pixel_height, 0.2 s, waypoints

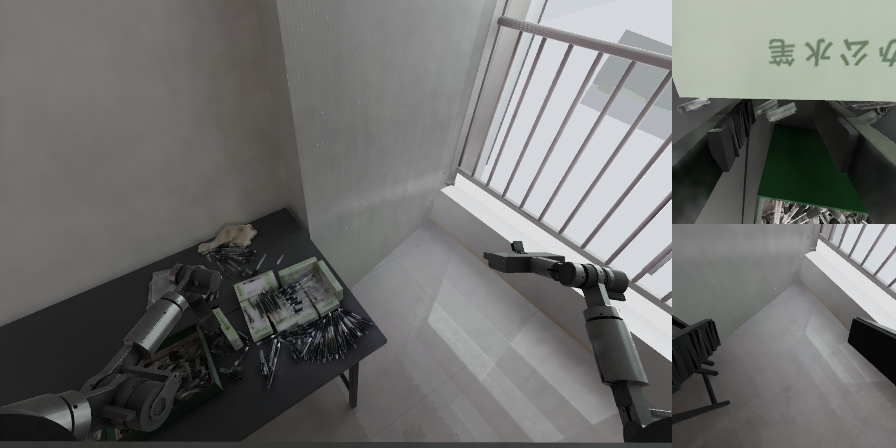R 506 819 640, -2 68 73, 100 2 0, 96. L -459 1000 519, -3 100 4, 67 5 -74, 43. Base. Camera 1055, -2 72 70, 100 3 0

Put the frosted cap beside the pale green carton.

L209322064500500500499 B500500500
